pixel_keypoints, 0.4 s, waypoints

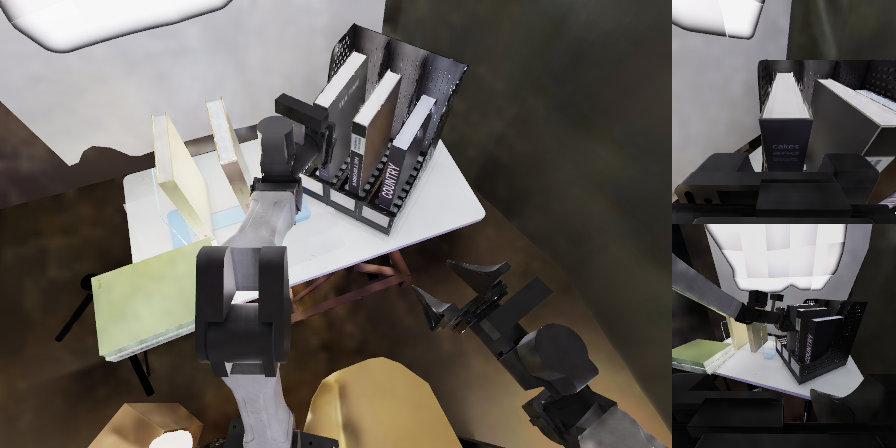R 165 92 600, -57 -70 43, 82 -52 25, 74. L -19 -183 768, 48 -67 56, 87 44 -22, 29. Camera 744, 0 -44 -90

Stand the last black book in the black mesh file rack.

R652671500577606500619559500 L461422502506383499477364506
